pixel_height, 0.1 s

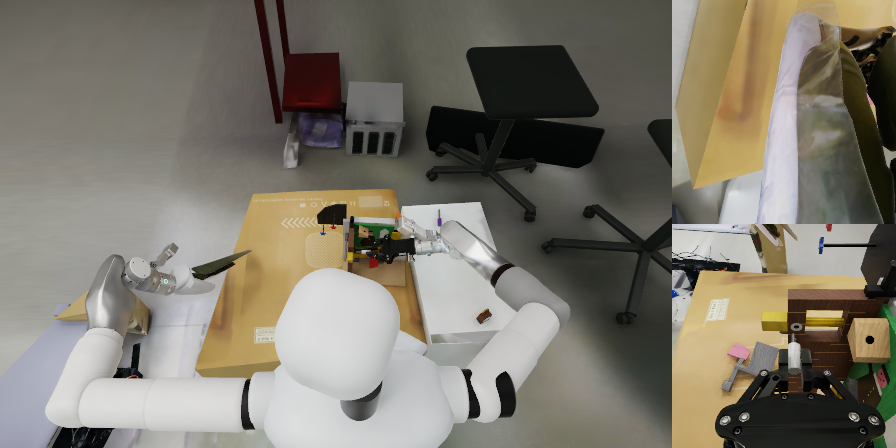R 89 1078 638, -96 26 3, 3 1 100, 11. L -406 1137 527, 47 86 21, 83 -51 23, 70. Camera 1250, -1 83 56, 100 1 0

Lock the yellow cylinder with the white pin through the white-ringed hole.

R369251170500500500489 L206294113500500500500
